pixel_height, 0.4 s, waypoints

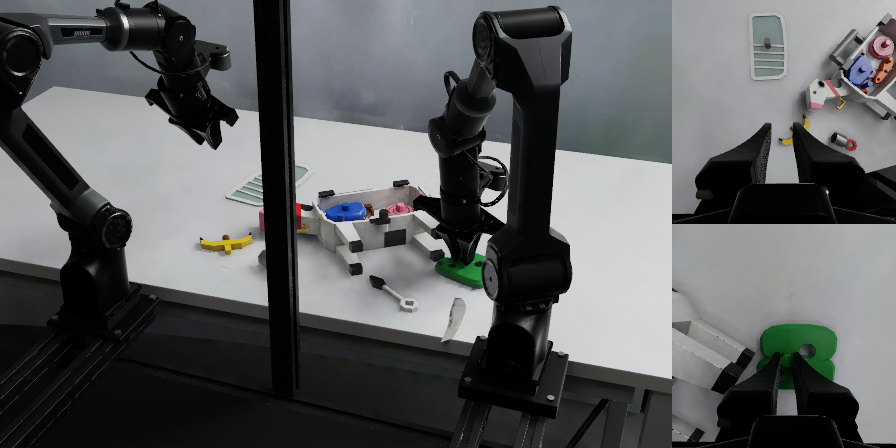R 196 711 1181, 13 98 14, 76 -1 -65, 12. L -204 557 1284, 25 88 40, 84 0 -54, 22. Camera 740, 0 49 87, 100 0 0

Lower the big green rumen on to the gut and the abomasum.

R465224093505458500488 L208137183500500500501
